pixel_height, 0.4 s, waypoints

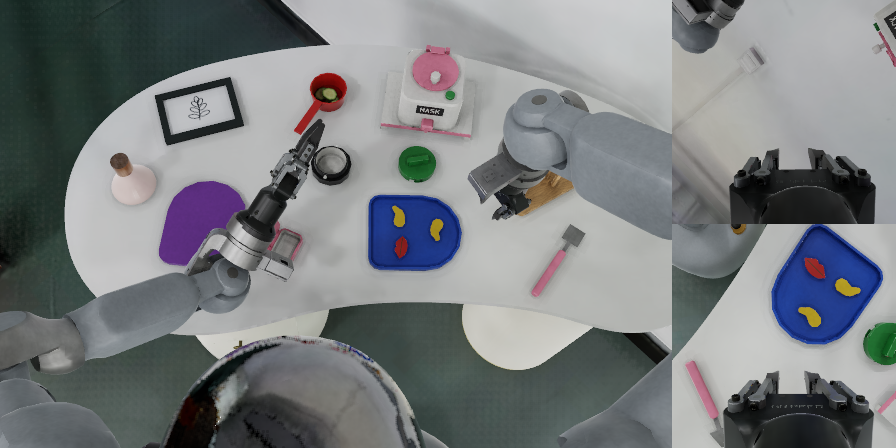R 260 1056 471, -3 100 7, -53 -8 84, 30. L -26 900 537, 55 -50 67, -12 75 66, 36. Camera 1143, 0 92 39, 100 0 0

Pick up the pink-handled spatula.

R515241083507487488501 L320142246535511537501
